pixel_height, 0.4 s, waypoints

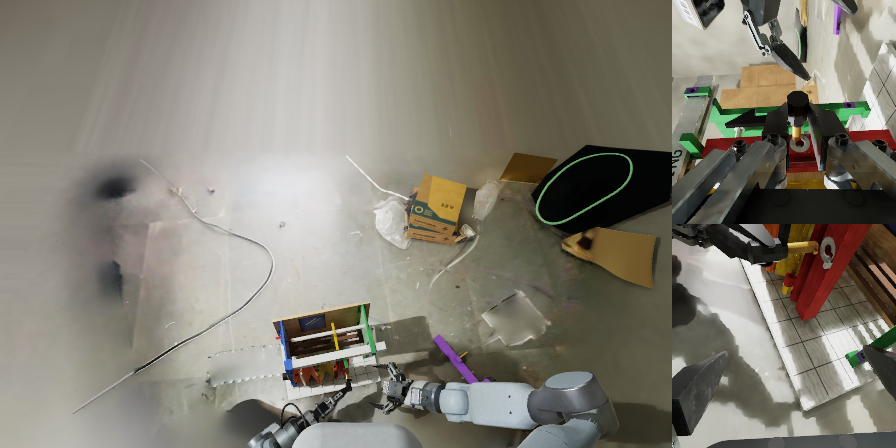R 83 1476 283, -73 62 28, 16 -24 96, 101. L 12 1443 265, 78 0 62, -3 100 4, 15. Camera 1564, -1 87 50, 100 2 0

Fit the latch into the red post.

R371384089500500500501 L347385120498499502485
